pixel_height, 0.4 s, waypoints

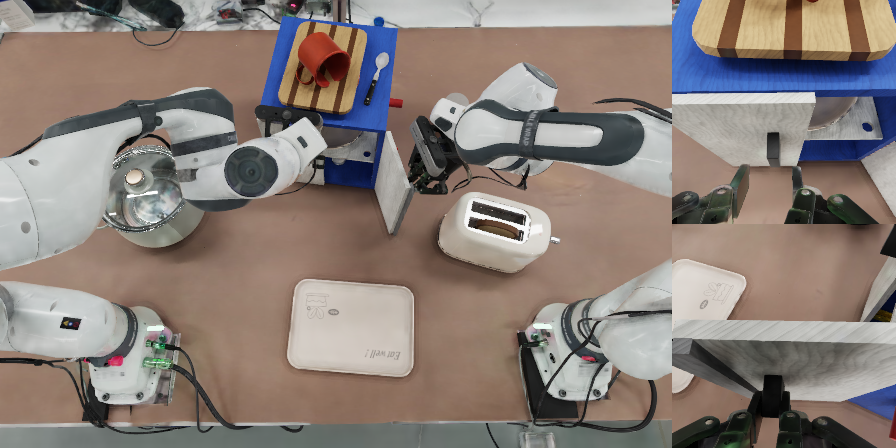R 166 828 400, -47 87 -15, -30 0 96, 15. L -82 770 446, 9 82 56, 99 -1 -15, 35. Camera 1036, 0 94 35, 100 0 0

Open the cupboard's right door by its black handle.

R415182209500484501485 L299157263499499501499
